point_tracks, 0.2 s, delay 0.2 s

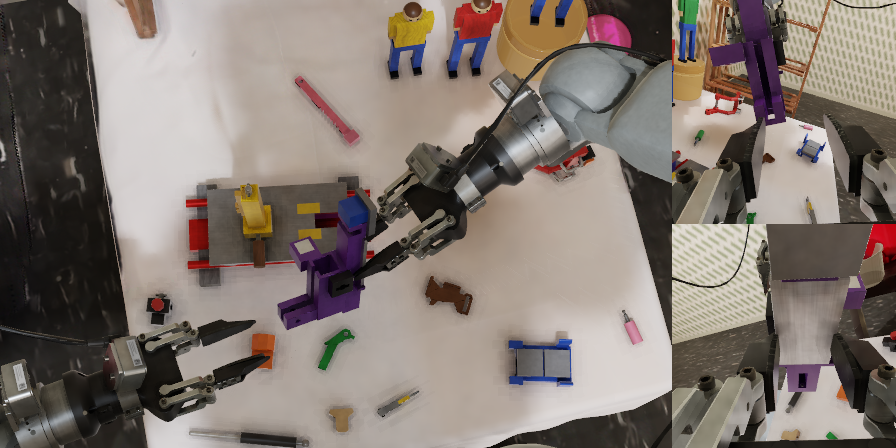R 20 38 1133, -80 59 9, -44 -68 58, 34. L -86 122 1125, 93 -31 19, 37 77 -52, 38. Camera 1359, 0 -24 -97
0: (449.4, 192.5, 1.123)
1: (367.4, 279.4, 1.118)
2: (344.1, 242.9, 1.149)
10: (140.1, 382.6, 1.103)
11: (261.6, 366.3, 1.110)
12: (243.3, 319.9, 1.140)

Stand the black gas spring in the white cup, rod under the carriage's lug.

0: (449.4, 192.6, 1.123)
1: (360.0, 267.8, 1.128)
2: (351.3, 254.3, 1.139)
10: (112.4, 392.9, 1.112)
11: (233.6, 391.5, 1.132)
12: (220.4, 343.7, 1.157)
